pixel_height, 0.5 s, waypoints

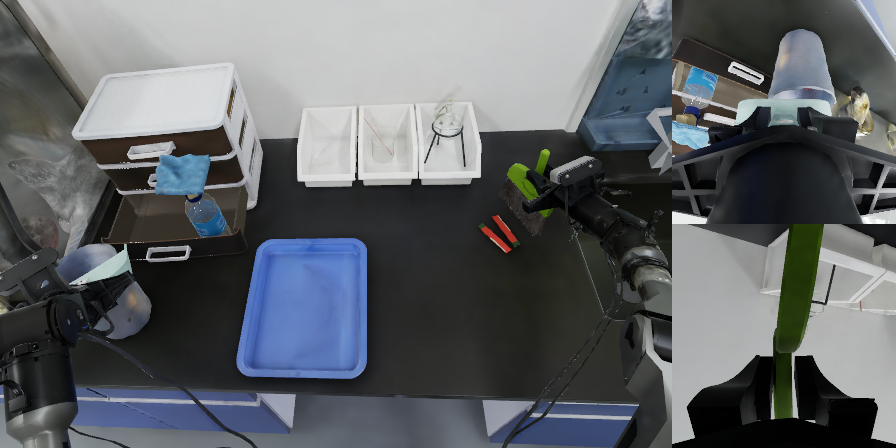R 366 656 580, -32 24 92, -93 14 -35, 16. L -433 552 274, -37 77 52, -79 3 -61, 26. Camera 852, -7 81 59, 100 9 0

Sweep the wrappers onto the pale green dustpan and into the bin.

R542172197499505500494 L090295296488504494474
